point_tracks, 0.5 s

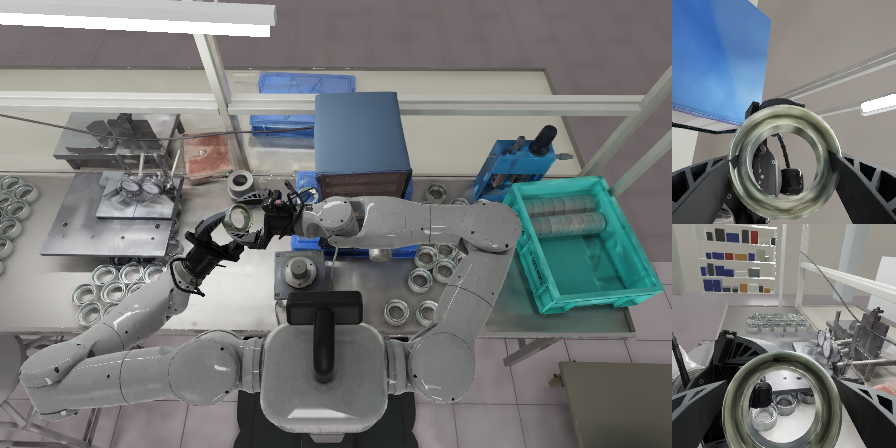R -231 -13 961, -95 -5 30, 18 -88 44, 80. L -241 -6 966, 68 -70 -22, -65 -44 -61, 67. Camera 1159, 1 -51 -86
0: (285.6, 220.9, 0.926)
1: (233.4, 237.3, 0.939)
2: (245.4, 200.9, 0.984)
10: (205.2, 255.8, 0.992)
11: (220.5, 213.3, 0.939)
12: (249.8, 229.5, 0.993)

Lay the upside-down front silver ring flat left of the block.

0: (285.8, 221.4, 0.926)
1: (235.0, 232.9, 0.944)
2: (244.1, 205.3, 0.977)
10: (205.6, 256.3, 0.992)
11: (222.5, 214.7, 0.942)
12: (248.7, 229.1, 0.990)
